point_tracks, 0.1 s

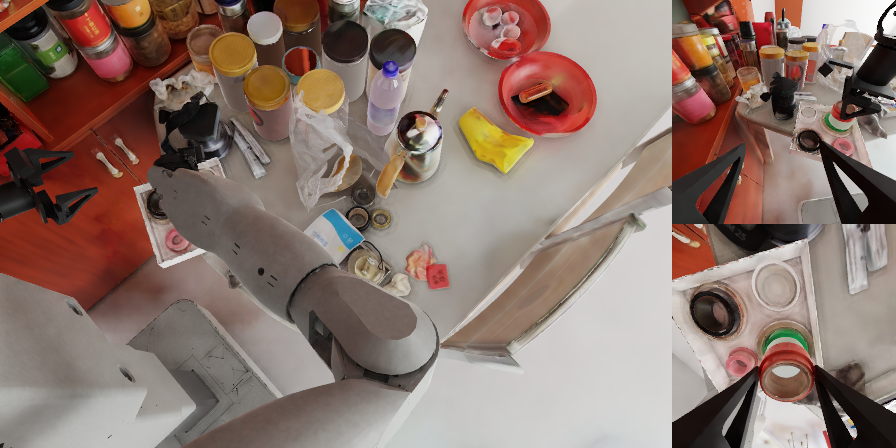R -251 -26 1018, -2 21 98, 99 -15 5, 63. L -473 -93 959, 74 -42 52, 60 76 -24, 89. Camera 1040, 0 -30 -95
0: (192.2, 195.0, 0.901)
1: (186.5, 214.2, 1.016)
2: (228.8, 207.7, 1.020)
10: (9.7, 199.6, 0.896)
11: (93.8, 196.0, 0.946)
12: (65.2, 152.2, 0.971)

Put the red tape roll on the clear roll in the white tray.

0: (192.0, 193.2, 0.899)
1: (188.8, 212.2, 1.014)
2: (226.1, 206.5, 1.018)
10: (9.7, 199.6, 0.896)
11: (93.8, 195.9, 0.946)
12: (65.2, 152.1, 0.971)
